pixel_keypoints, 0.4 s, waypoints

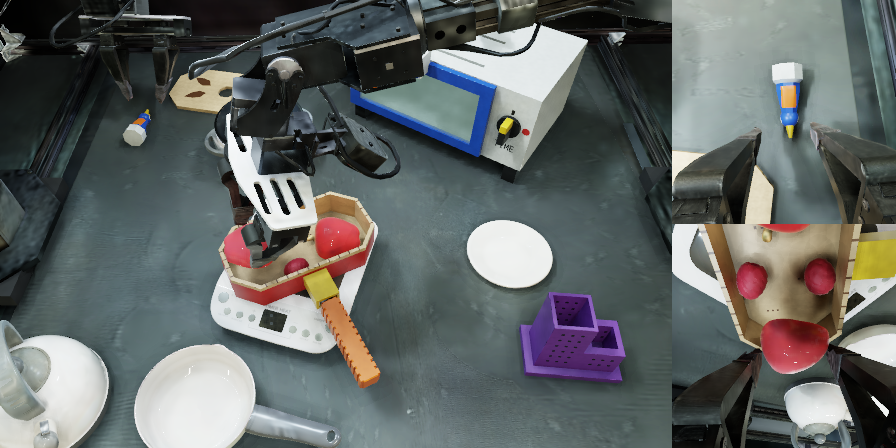R -89 16 583, -20 65 73, 36 74 -57, 50. L -284 -193 832, -2 96 26, -100 -3 6, 37. Camera 559, -2 -63 -77

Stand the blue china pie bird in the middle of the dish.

R428381489406483483420548491 L303176505292304504326304504
